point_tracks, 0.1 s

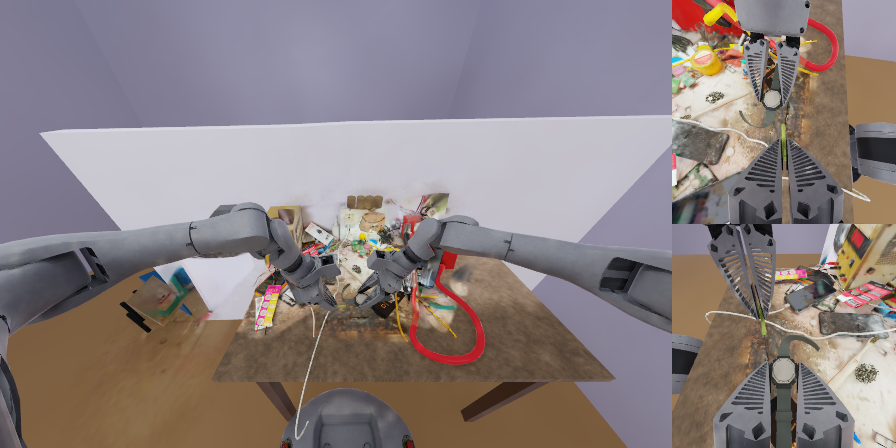R 95 263 670, -52 70 49, 0 -57 82, 49. L -9 267 618, 41 70 59, 17 57 -80, 8. Base. Camera 663, -2 -82 -58
0: (384.2, 278.9, 0.612)
1: (363.8, 306.8, 0.642)
2: (361.5, 289.5, 0.698)
10: (316.0, 286.8, 0.547)
11: (333.8, 309.1, 0.607)
12: (332.5, 301.4, 0.629)
base: (0.000, 0.000, 0.000)

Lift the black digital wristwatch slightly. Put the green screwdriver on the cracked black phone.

0: (384.2, 278.9, 0.607)
1: (363.6, 305.5, 0.643)
2: (362.0, 290.7, 0.691)
10: (317.1, 283.0, 0.551)
11: (333.9, 305.2, 0.613)
12: (333.2, 299.7, 0.629)
